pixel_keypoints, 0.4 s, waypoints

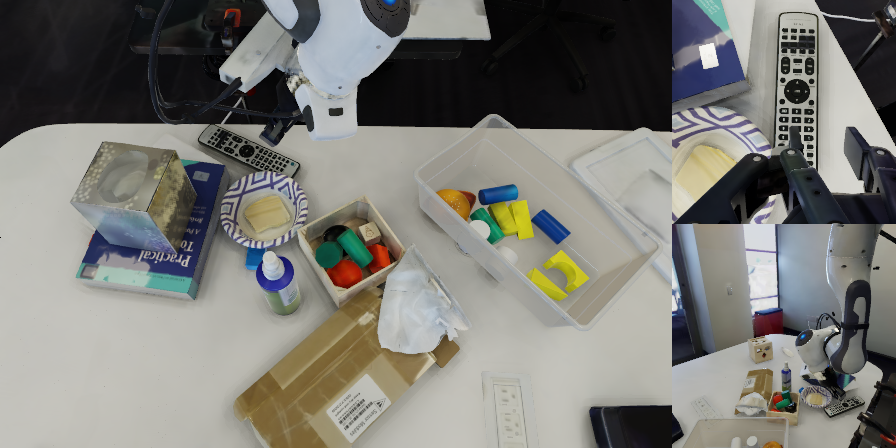R -106 -162 724, -46 18 87, 44 -80 40, 37. Camera 687, 0 -45 -89

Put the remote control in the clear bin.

R447321545415382540431352537
